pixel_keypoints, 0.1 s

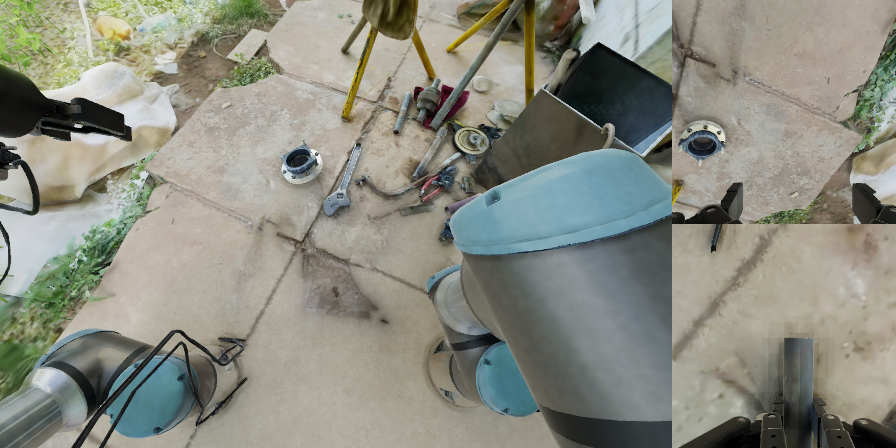R 499 173 723, -3 41 91, -24 -89 39, 25. L -367 -139 415, -2 -5 100, -100 1 -2, 88. Camera 736, 2 -41 -91

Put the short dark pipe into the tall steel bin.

R729575451693596465690586452
